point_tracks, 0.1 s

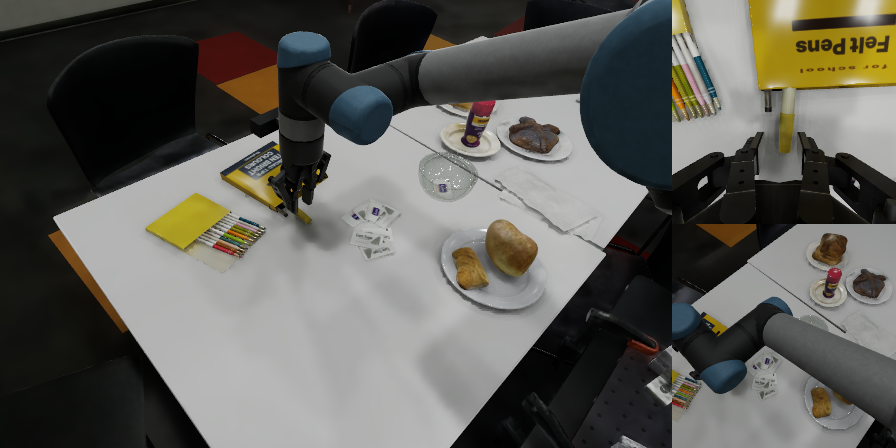R -68 -46 825, -8 71 70, 68 -48 56, 30. Camera 608, 7 -70 -71
0: (301.4, 147.1, 0.741)
1: (290.4, 205.9, 0.811)
2: (309.5, 194.0, 0.839)

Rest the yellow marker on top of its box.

0: (300.9, 150.9, 0.755)
1: (290.0, 208.1, 0.826)
2: (309.9, 197.0, 0.852)
